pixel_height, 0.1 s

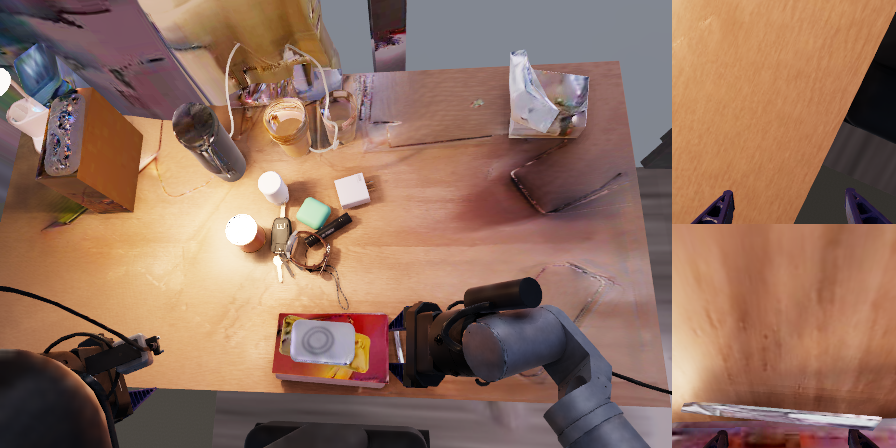R -19 841 36, -49 87 2, -4 0 -100, 53. L -401 765 -6, 26 96 11, 41 0 -91, 50. Camera 857, -12 95 28, 99 13 0

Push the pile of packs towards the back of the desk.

R371347016500500500501 L156385085505503488499
